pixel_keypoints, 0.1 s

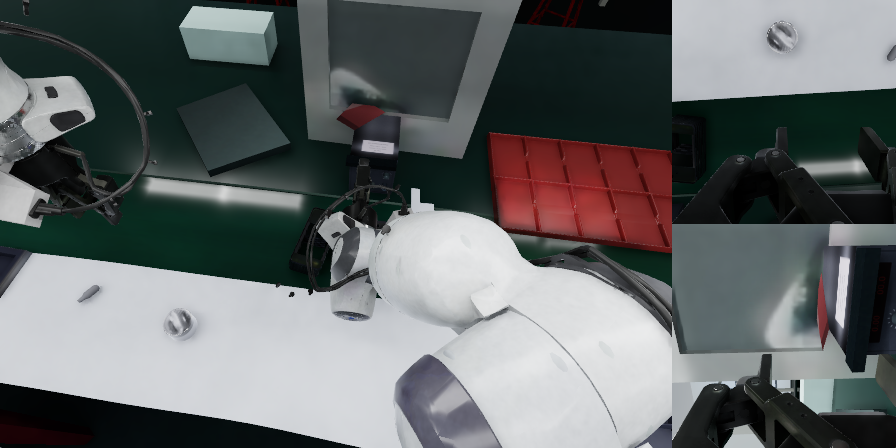R 61 -115 872, 10 -82 56, -2 57 82, 78. L -362 -15 580, 1 51 86, -98 -17 11, 55. Camera 849, 0 -55 -83

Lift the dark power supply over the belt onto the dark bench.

R524486481531398478528442481 L210408500241479500284491500
